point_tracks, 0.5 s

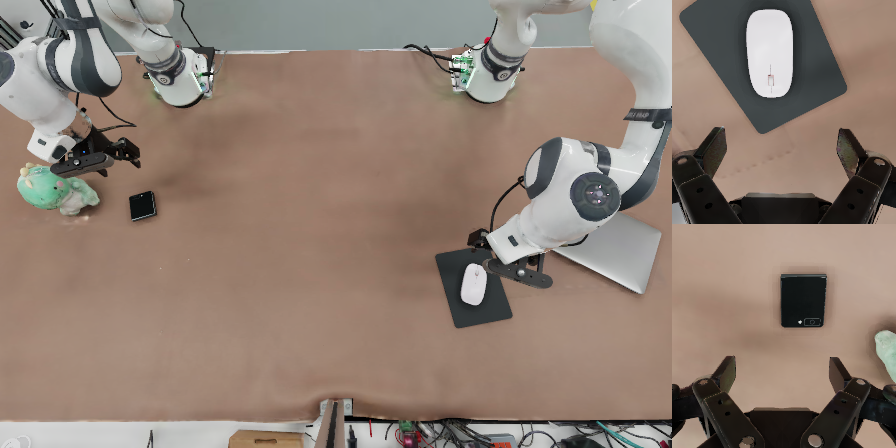R -584 -149 897, 2 33 94, -95 29 -8, 84. L 378 74 800, 2 33 94, -95 -30 12, 85. Camera 938, -2 -33 -94
0: (90.5, 144.7, 0.784)
1: (141.4, 164.2, 0.901)
2: (103.0, 174.7, 0.892)
10: (516.0, 240.5, 0.686)
11: (469.9, 247.8, 0.806)
12: (513.1, 261.3, 0.793)

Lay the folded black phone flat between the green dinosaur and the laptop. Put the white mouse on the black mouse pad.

0: (90.1, 145.7, 0.784)
1: (141.2, 165.0, 0.902)
2: (102.6, 175.4, 0.893)
10: (516.0, 240.6, 0.686)
11: (469.9, 247.7, 0.806)
12: (513.0, 261.3, 0.793)
